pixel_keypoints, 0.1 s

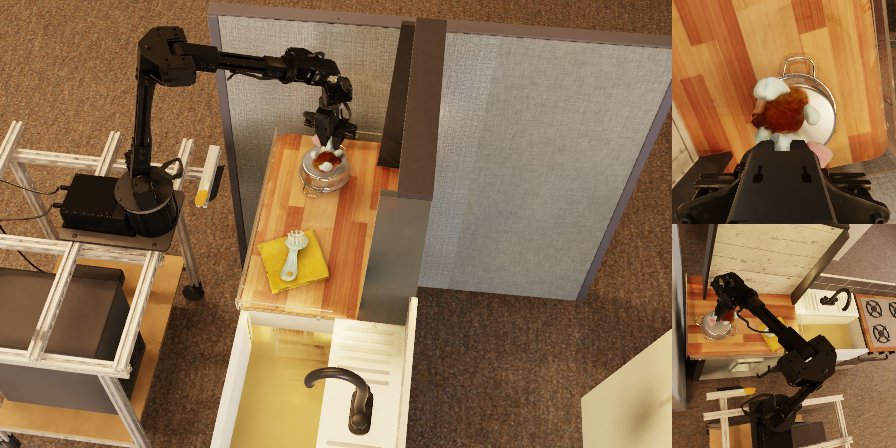R -9 -149 1468, 3 58 81, -92 -30 24, 12. Camera 1209, 0 -57 -82

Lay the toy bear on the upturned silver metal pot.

R491303510498376510488371508
